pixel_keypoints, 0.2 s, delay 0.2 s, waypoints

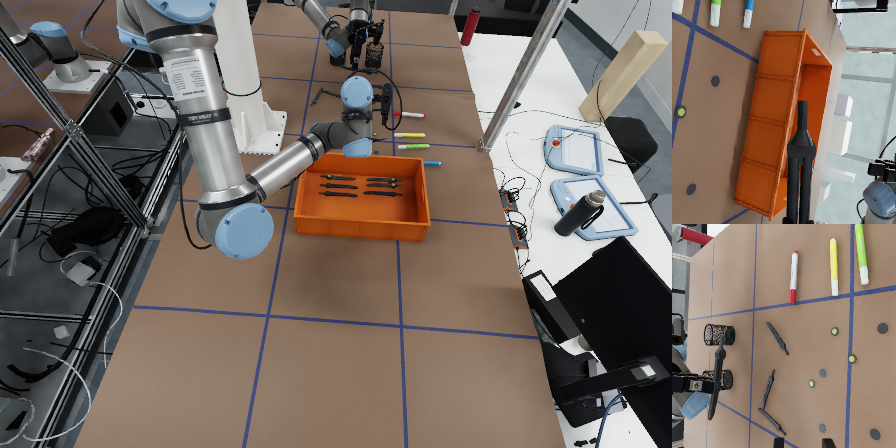R 65 -398 1118, 5 -27 96, -6 96 28, 30. L 73 -601 1314, -7 98 -16, 15 -15 -98, 12. Camera 1009, 3 -56 -83

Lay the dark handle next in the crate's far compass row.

R520310570522272519521288535 L514234439512257403511266394
